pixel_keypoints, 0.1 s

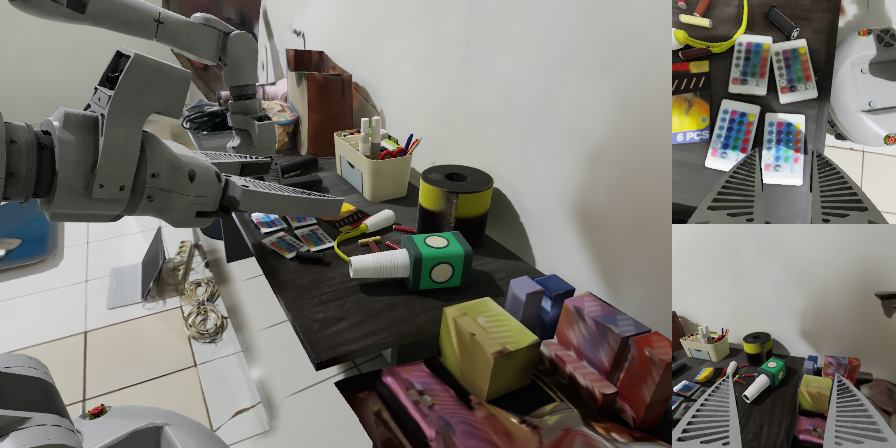R -44 -42 517, 72 1 70, 64 39 -66, 119. L -163 -35 1069, 11 95 31, -84 25 -47, 63. Camera 514, 0 -88 -48

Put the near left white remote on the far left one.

R358429500427414497499476503 L420399503414485503444471501
